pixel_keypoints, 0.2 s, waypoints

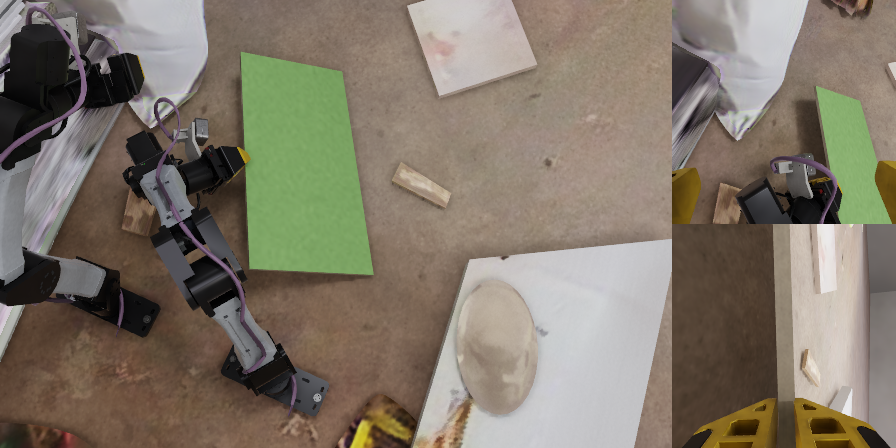R -178 -124 1336, 77 -35 53, 44 -32 -84, 8. L -354 -230 1051, 17 -46 87, 97 -9 -23, 94. Camera 1353, 0 -29 -96

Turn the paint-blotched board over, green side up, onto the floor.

R356453537409428529412422534 L227309500302265500233280500
